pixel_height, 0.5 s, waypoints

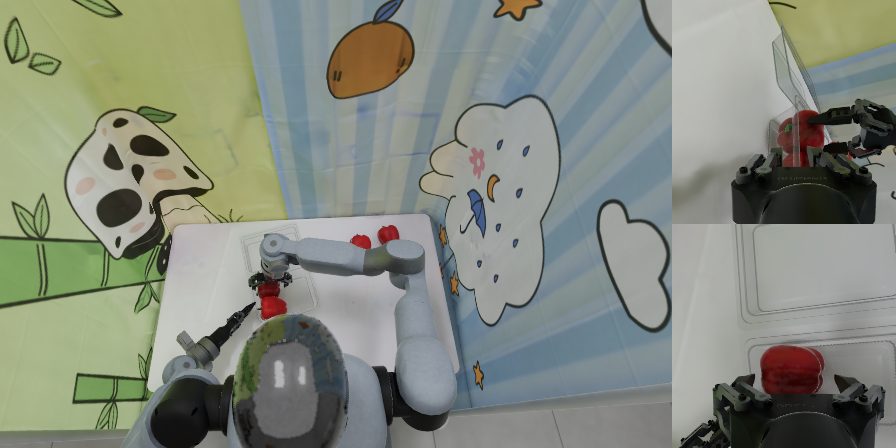R -225 1233 418, -20 98 -4, 96 20 18, 96. L -280 1235 355, 53 34 77, 40 -91 13, 31. Camera 1294, 0 88 48, 100 0 0

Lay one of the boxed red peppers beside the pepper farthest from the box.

R269290045500500500500 L253304056500500500499
